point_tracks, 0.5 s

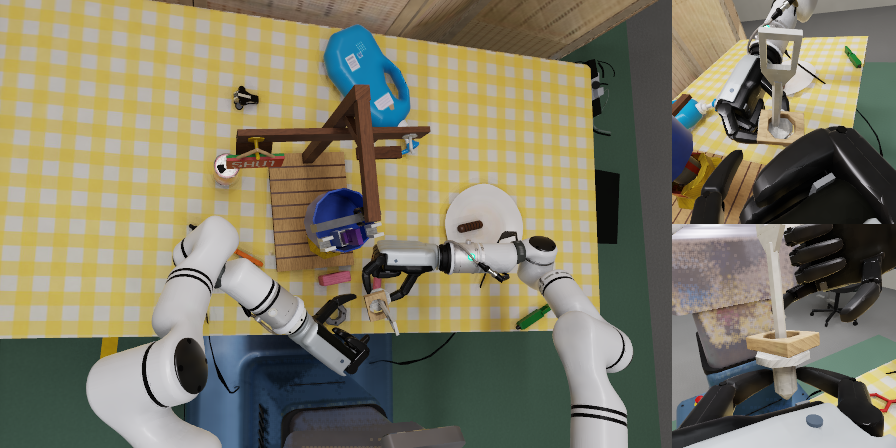R 74 136 883, -49 87 -3, -86 -49 -15, 17, tips -7 80 132, -5 121 138, -14 89 85, -32 88 81, -51 93 79. L 40 166 833, 62 -35 70, 30 93 20, 71, tips 13 52 135, 14 140 143, 20 86 84, 37 87 77, 56 94 73. Camera 1032, 25 -9 -96
0: (407.9, 241.0, 0.887)
1: (384.4, 302.4, 0.886)
2: (367.6, 293.1, 0.880)
3: (-0.007, 0.080, 0.132)
4: (-0.005, 0.121, 0.138)
5: (-0.014, 0.089, 0.085)
6: (-0.032, 0.088, 0.081)
7: (-0.051, 0.093, 0.079)
10: (314.0, 357.1, 0.749)
11: (366.6, 342.7, 0.843)
12: (351.3, 295.7, 0.824)
13: (0.013, 0.052, 0.135)
14: (0.014, 0.140, 0.143)
15: (0.020, 0.086, 0.084)
16: (0.037, 0.087, 0.077)
17: (0.056, 0.094, 0.073)

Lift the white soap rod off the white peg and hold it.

0: (401.8, 243.7, 0.890)
1: (376.7, 303.7, 0.889)
2: (367.4, 299.0, 0.886)
10: (315.9, 356.9, 0.753)
11: (367.9, 341.3, 0.846)
12: (354.0, 295.2, 0.825)
14: (0.014, 0.139, 0.143)
